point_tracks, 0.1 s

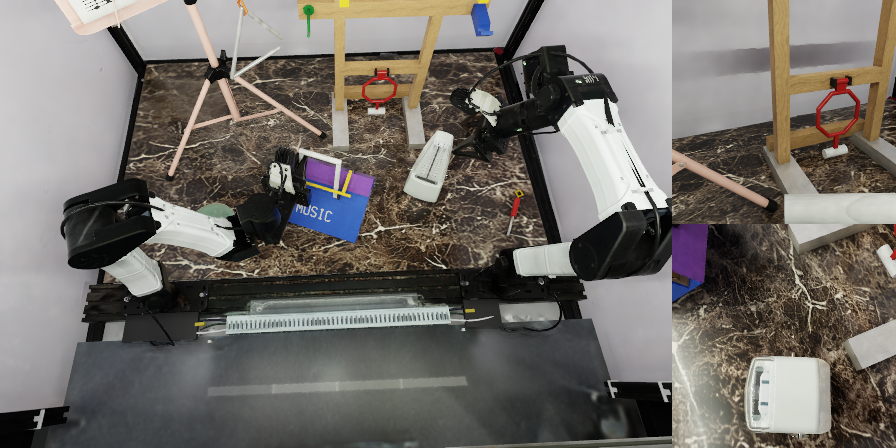R 268 -186 782, -59 8 81, 38 -86 36, 74. L -76 -142 802, 33 -88 35, 94 30 -13, 11. Camera 878, -1 -38 -92
0: (517.7, 119.1, 0.685)
1: (456.3, 153.7, 0.765)
2: (467.6, 119.8, 0.798)
10: (280.1, 206.3, 0.760)
11: (307.7, 161.0, 0.800)
12: (294.6, 157.0, 0.804)

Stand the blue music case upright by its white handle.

0: (517.7, 119.2, 0.685)
1: (456.2, 154.0, 0.765)
2: (467.7, 119.6, 0.798)
10: (275.8, 211.7, 0.756)
11: (301.2, 164.9, 0.796)
12: (292.6, 162.3, 0.799)
